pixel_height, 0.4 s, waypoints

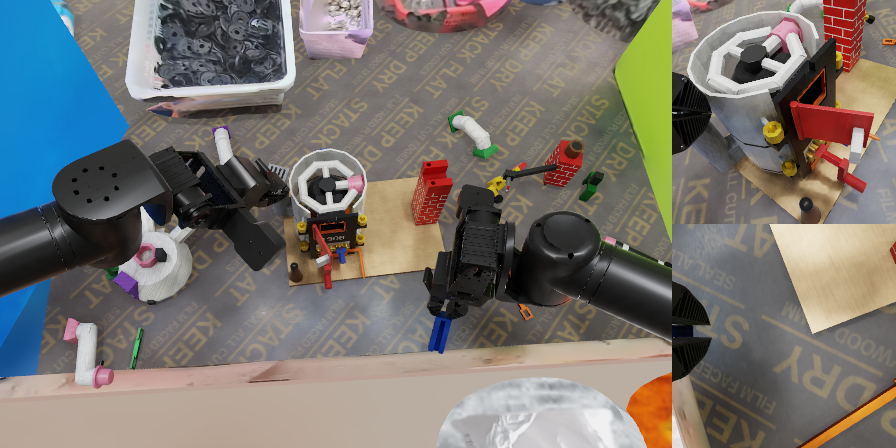R 181 815 225, -2 100 -10, 97 0 -24, 10. L -91 716 394, 40 80 44, -66 59 -47, 0. Camera 873, 0 91 42, 100 0 0

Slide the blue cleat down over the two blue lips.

R416216170537487500490
